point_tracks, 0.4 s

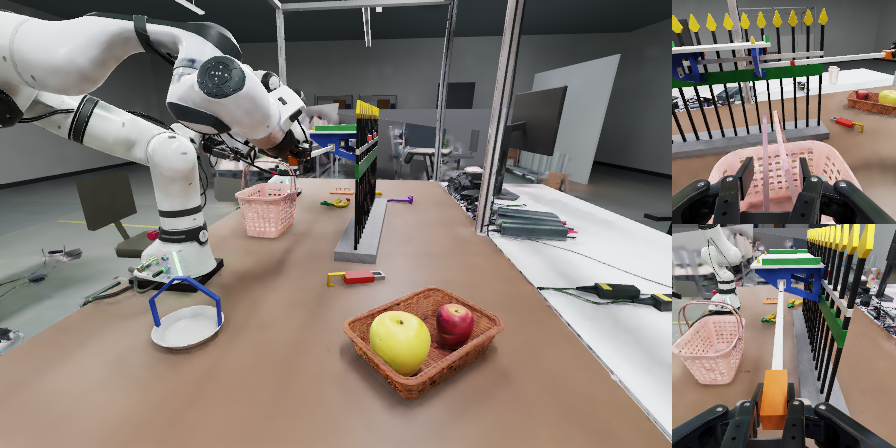R -104 -166 803, 19 15 97, 98 3 -19, 25. L -385 -272 1280, 90 38 -21, -34 33 -88, 49. Camera 454, 0 -95 -32
0: (278.5, 139.9, 0.687)
1: (287.2, 159.4, 0.808)
2: (303.9, 159.2, 0.799)
10: (217.9, 148.2, 1.306)
11: (236.7, 158.9, 1.250)
12: (247.0, 156.5, 1.311)

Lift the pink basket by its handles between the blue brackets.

0: (278.6, 139.8, 0.686)
1: (291.8, 159.2, 0.805)
2: (299.4, 159.1, 0.801)
10: (219.2, 152.0, 1.296)
11: (238.0, 161.1, 1.228)
12: (251.5, 158.0, 1.323)
